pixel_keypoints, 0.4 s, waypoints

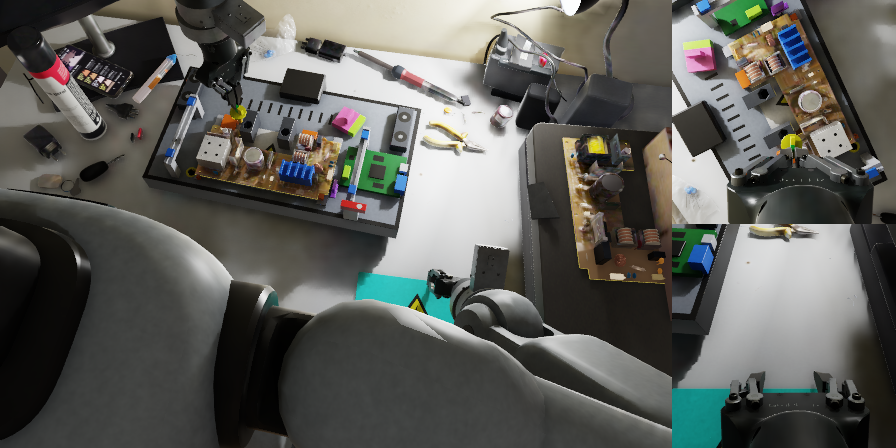R 206 87 887, 6 -13 99, 99 13 -5, 59. L -169 -200 854, -1 39 92, -63 71 -31, 4. Camera 865, 0 -40 -92

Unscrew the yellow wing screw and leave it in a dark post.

R630601500593570500640579500 L392249510402328510410317508
